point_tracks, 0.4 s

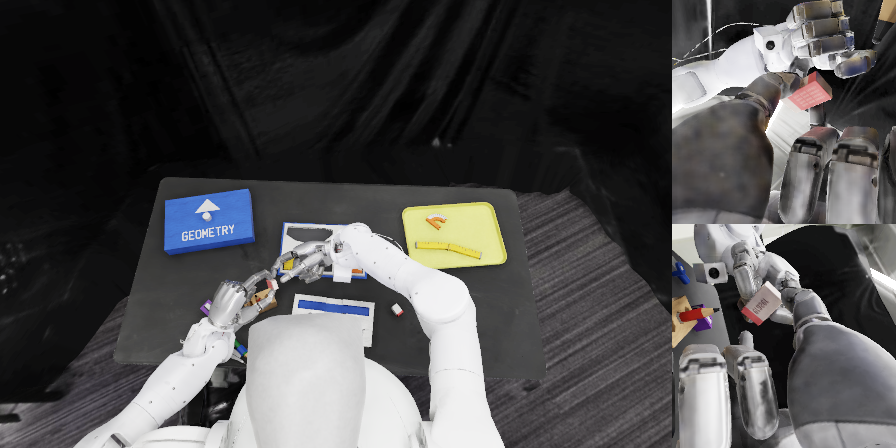R -143 142 1040, -66 64 -40, 53 1 -85, 50, tips -50 -68 201, -49 -128 200, -22 -77 99, -3 -78 93, 16 -85 82. L -167 157 1029, 81 -34 48, -29 -94 -18, 21, tips -46 77 196, -48 108 195, -28 75 100, -8 77 94, 9 86 86. Camera 1154, 0 -43 -90
0: (312.4, 248.0, 1.088)
1: (275.8, 277.0, 1.070)
2: (286.8, 280.4, 1.011)
3: (-0.050, -0.068, 0.201)
4: (-0.049, -0.128, 0.200)
5: (-0.022, -0.077, 0.099)
6: (-0.003, -0.078, 0.093)
7: (0.016, -0.085, 0.082)
10: (227.4, 305.2, 0.971)
11: (268.6, 277.6, 1.026)
12: (273.6, 292.1, 1.033)
13: (-0.046, 0.077, 0.196)
14: (-0.048, 0.108, 0.195)
15: (-0.028, 0.075, 0.100)
16: (-0.008, 0.077, 0.094)
17: (0.009, 0.086, 0.086)

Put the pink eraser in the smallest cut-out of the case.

0: (310.9, 249.8, 1.086)
1: (274.3, 279.0, 1.068)
2: (285.0, 282.4, 1.009)
4: (-0.049, -0.129, 0.201)
10: (227.3, 305.2, 0.971)
11: (268.9, 278.8, 1.026)
12: (273.1, 290.7, 1.032)
14: (-0.048, 0.107, 0.195)
